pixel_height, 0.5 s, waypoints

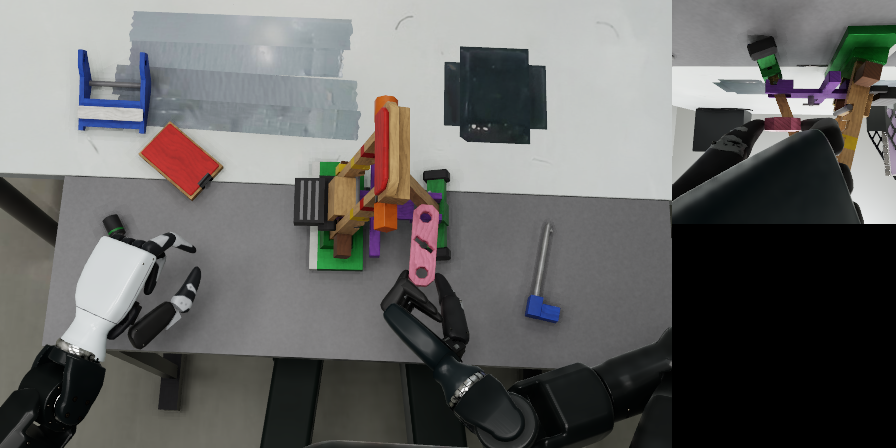R 105 1024 214, 8 50 86, -100 2 8, 31, tips -11 69 197, -5 117 195, -15 81 136, -37 91 130, -58 103 126. L -176 1020 233, 90 32 30, -15 -43 89, 17, tips 19 64 195, 27 135 187, 33 95 136, 54 101 128, 77 112 122. Camera 1140, 0 96 26, 100 0 0

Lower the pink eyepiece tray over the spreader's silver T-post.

R390259106500494501469t500500500i500500500 L196260121500500500507i500500500
